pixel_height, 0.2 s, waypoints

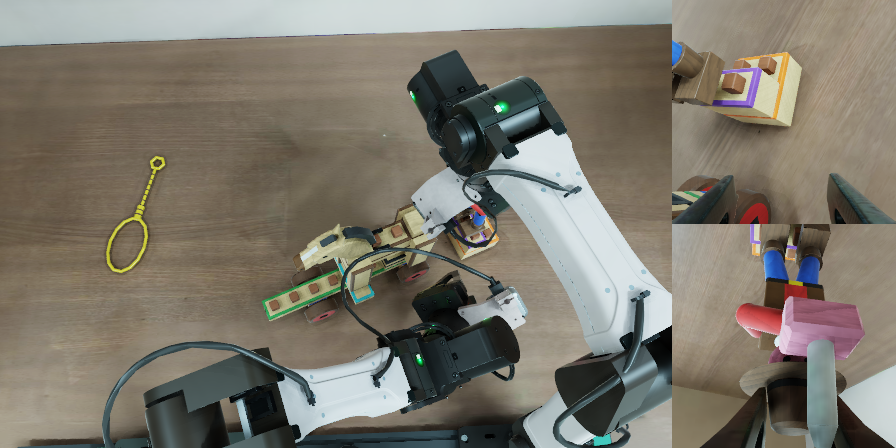R 206 658 309, 37 89 25, -53 -1 85, 23. L 184 807 200, 35 61 71, 52 51 -69, 42. Camera 896, 0 94 35, 100 0 0

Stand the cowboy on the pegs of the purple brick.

R495185234500500498477 L460289089500500499501
